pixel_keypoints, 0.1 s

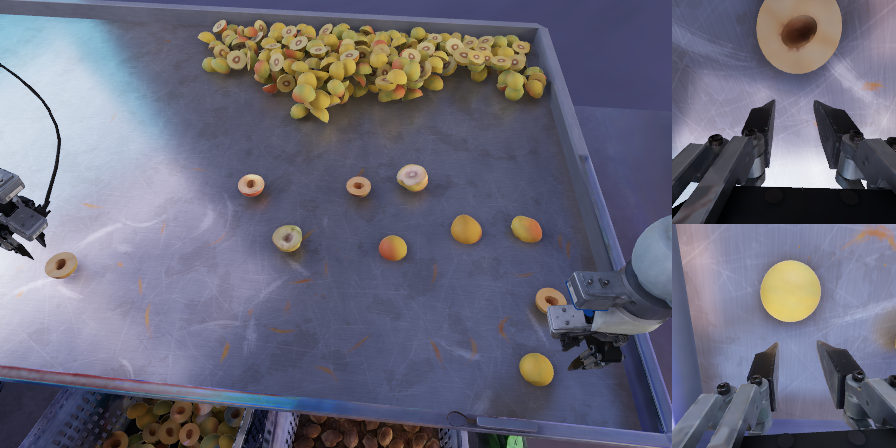R 378 217 744, -2 61 79, 3 -79 61, 31. L -570 49 875, -5 59 81, -39 73 -56, 30. Camera 772, 0 -61 -80

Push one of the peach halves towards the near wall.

R768652500736721502728679498 L178497518202565517218539514
